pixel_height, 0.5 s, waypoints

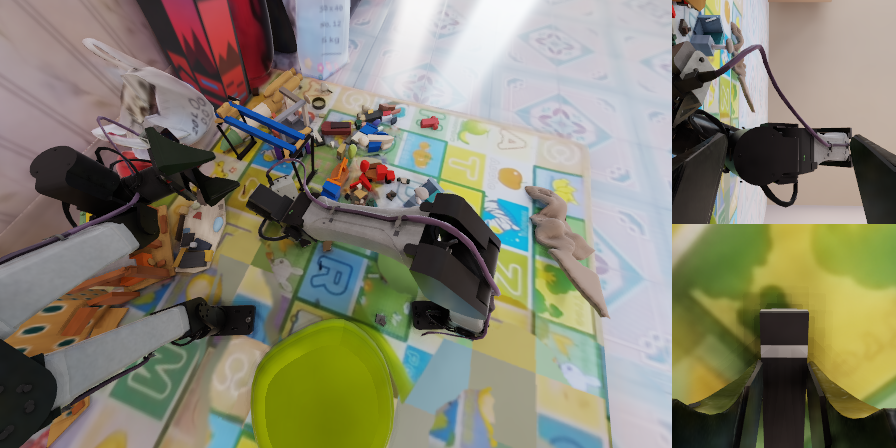R -106 551 196, -23 86 46, 90 1 43, 30. L -222 322 228, 85 0 52, 0 -100 1, 86. Camera 571, 2 94 34, 100 -2 0

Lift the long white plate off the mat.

R298225024500500498538 L221171249500500500501
